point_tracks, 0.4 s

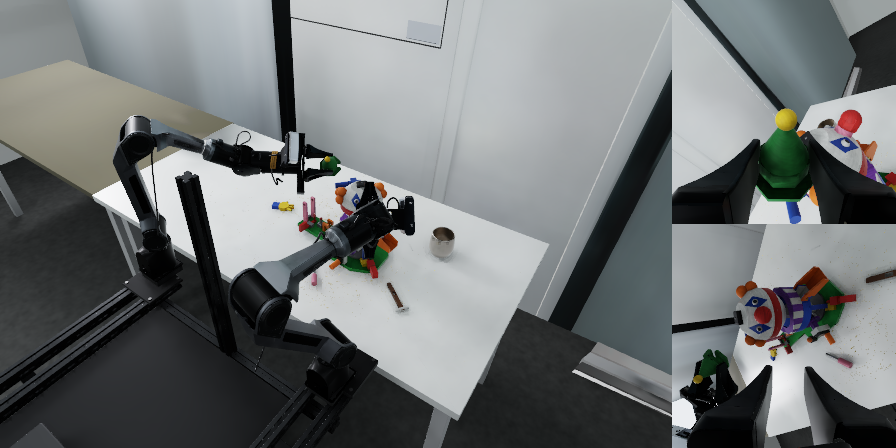R 72 -7 1036, -1 1 100, -1 100 -1, 25. L -22 -159 1192, 99 2 14, 1 97 -23, 40. Camera 948, 1 -77 -63
0: (371.8, 219.6, 0.916)
1: (367.3, 211.0, 1.036)
2: (367.1, 230.5, 1.035)
10: (282.2, 162.3, 1.176)
11: (327.9, 174.7, 1.185)
12: (327.7, 153.5, 1.199)

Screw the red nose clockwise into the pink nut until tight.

0: (372.1, 220.0, 0.918)
1: (367.5, 210.8, 1.038)
2: (367.4, 230.4, 1.038)
10: (290.0, 160.5, 1.169)
11: (336.0, 168.5, 1.188)
12: (333.4, 154.8, 1.212)
